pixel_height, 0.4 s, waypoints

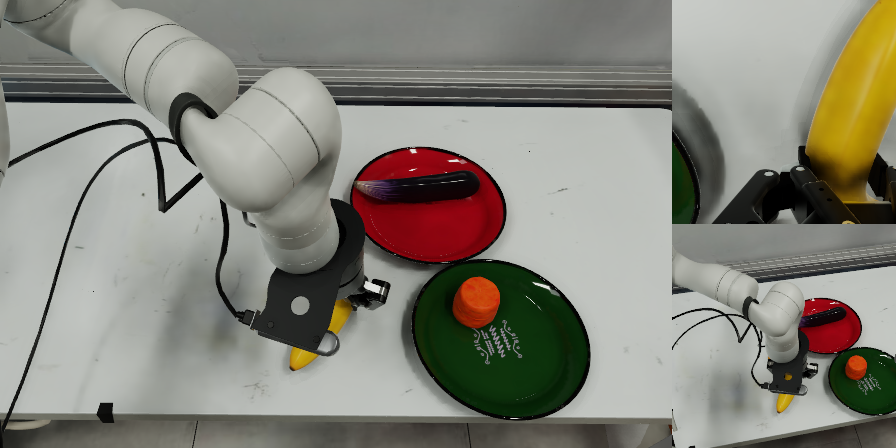R 6 625 366, 8 97 24, -95 -1 32, 45. Camera 657, 0 78 62, 100 0 0

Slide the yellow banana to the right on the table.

R355303033500510499455
